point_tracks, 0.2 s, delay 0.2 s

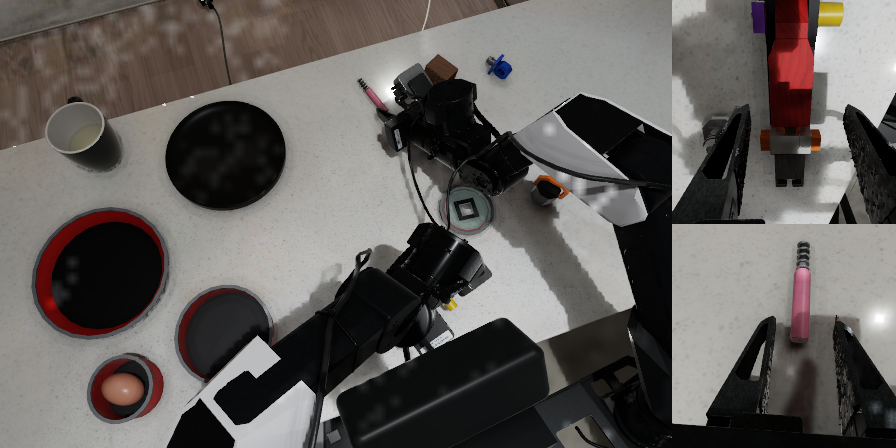R 95 -198 794, -48 -52 71, 83 -53 18, 33. L 109 116 630, 24 14 96, 56 79 -25, 54. Camera 718, 0 -32 -95
0: (435.5, 135.6, 0.710)
1: (378.8, 116.5, 0.790)
2: (403.6, 101.5, 0.799)
10: (408.6, 313.2, 0.514)
11: (432.6, 331.5, 0.621)
12: (399.9, 286.6, 0.639)

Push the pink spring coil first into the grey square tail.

0: (423.5, 131.2, 0.732)
1: (369.2, 112.8, 0.811)
2: (393.7, 98.3, 0.821)
10: (408.4, 313.2, 0.515)
11: (432.5, 331.7, 0.621)
12: (399.7, 286.5, 0.639)
